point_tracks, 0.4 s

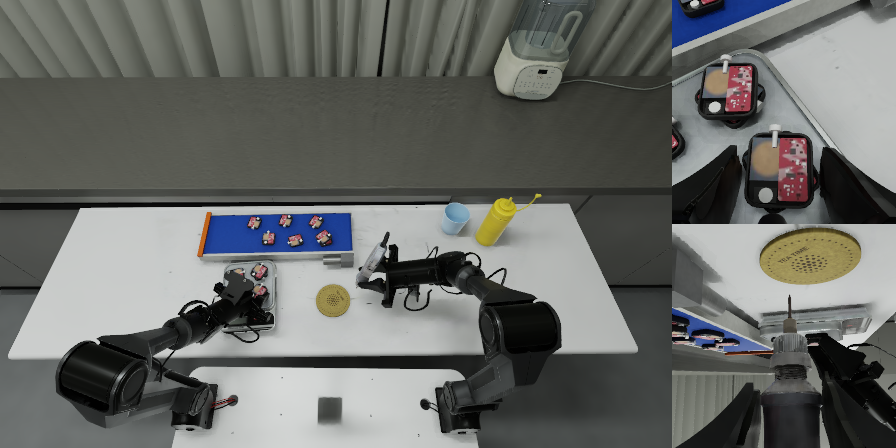R 69 133 889, -84 16 52, -19 81 -56, 33. L -206 181 939, 33 -12 93, 86 44 -25, 44. Camera 933, 0 -57 -82
0: (409.5, 273.0, 0.826)
1: (365.2, 268.2, 0.903)
2: (362.1, 287.2, 0.874)
10: (229.1, 308.7, 0.827)
11: (267.2, 299.0, 0.931)
12: (247.3, 287.1, 0.947)

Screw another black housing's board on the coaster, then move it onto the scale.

0: (409.5, 273.0, 0.827)
1: (364.5, 272.4, 0.897)
2: (362.8, 282.5, 0.881)
10: (226.2, 292.6, 0.822)
11: (265.8, 281.0, 0.925)
12: (242.7, 268.8, 0.941)
